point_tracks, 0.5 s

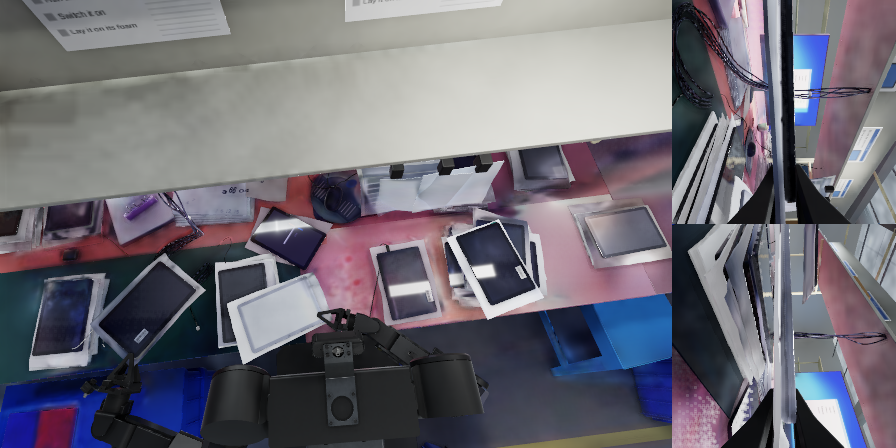R -48 294 1134, -97 -21 8, 0 -38 -92, 12. L -581 379 1001, 13 -92 37, -2 -38 -93, 12. Camera 1262, -1 -37 -93
0: (357.5, 324.3, 1.124)
1: (321.1, 316.3, 1.148)
2: (320.7, 314.8, 1.119)
10: (115.9, 404.5, 0.957)
11: (128.1, 357.5, 0.986)
12: (134.4, 357.8, 1.016)

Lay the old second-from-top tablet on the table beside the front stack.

0: (393.0, 350.8, 1.093)
1: (358.5, 331.5, 1.124)
2: (358.8, 331.0, 1.106)
10: (115.8, 404.6, 0.957)
11: (129.3, 357.7, 0.992)
12: (133.2, 357.8, 1.010)
